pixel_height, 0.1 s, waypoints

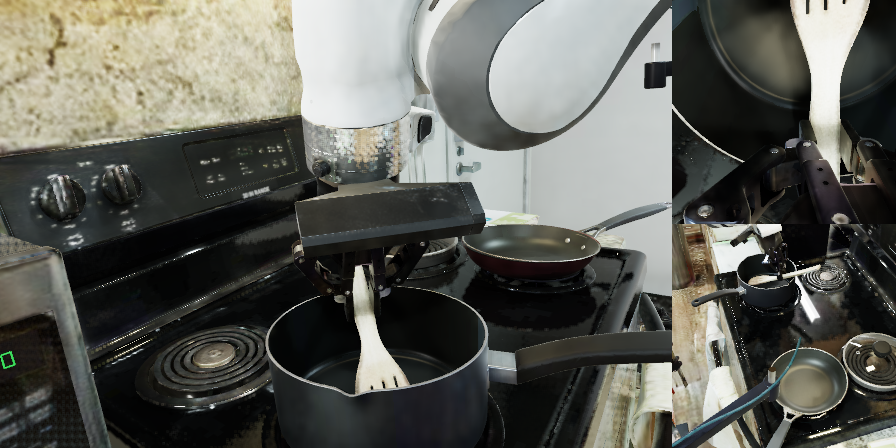R 9 213 446, -2 95 31, -99 2 -12, 22. Camera 364, -2 26 96, 100 9 0

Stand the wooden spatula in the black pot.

R365311147500498501527
